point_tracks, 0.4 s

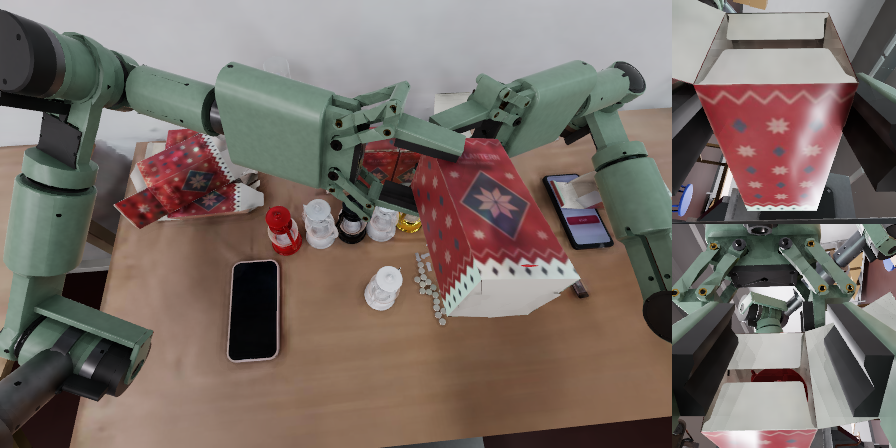R 100 -74 310, -87 36 -33, -5 62 79, 44. L 86 -39 266, 94 32 -15, 8 -61 -79, 56. Camera 551, 0 -43 -90
0: (517.1, 120.3, 0.350)
1: (446.1, 121.7, 0.285)
2: (426.8, 173.8, 0.335)
10: (307.6, 139.8, 0.284)
11: (453.3, 143.0, 0.237)
12: (423.1, 207.4, 0.296)

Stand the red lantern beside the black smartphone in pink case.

0: (518.6, 123.9, 0.349)
1: (448.8, 120.7, 0.281)
2: (429.7, 176.9, 0.329)
10: (307.7, 142.3, 0.284)
11: (451.6, 147.1, 0.239)
12: (426.5, 206.3, 0.287)
